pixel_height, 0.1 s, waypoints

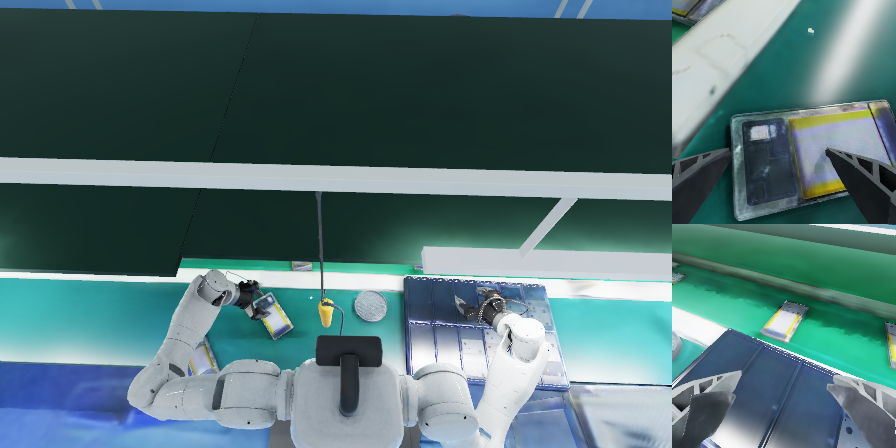R 441 1093 467, -29 56 77, 93 -3 37, 79. L -257 1227 490, 53 84 13, 43 -14 -89, 79. Camera 1244, 0 82 57, 100 0 0

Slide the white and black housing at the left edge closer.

L268307017500499500499
